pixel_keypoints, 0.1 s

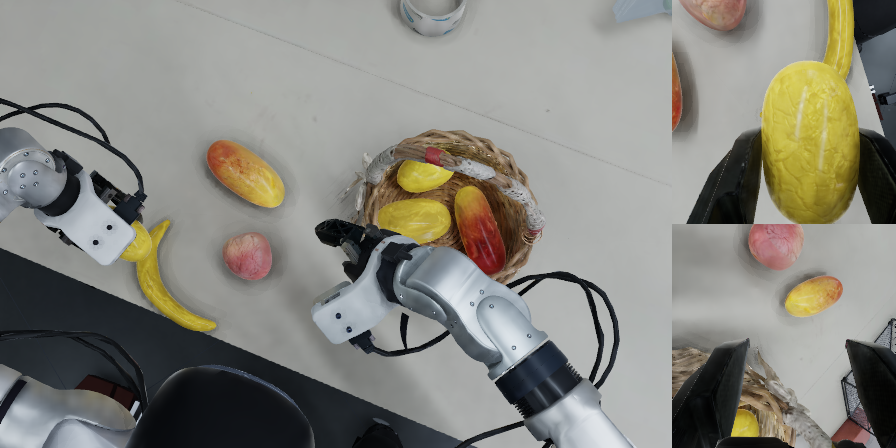R 2 26 788, -56 -17 81, -50 -71 -50, 52. L -242 13 843, 35 38 85, -66 75 -7, 43. Camera 921, 0 -24 -97

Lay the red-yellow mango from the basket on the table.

R599579488540574493524474495 L218451500283527502294507498
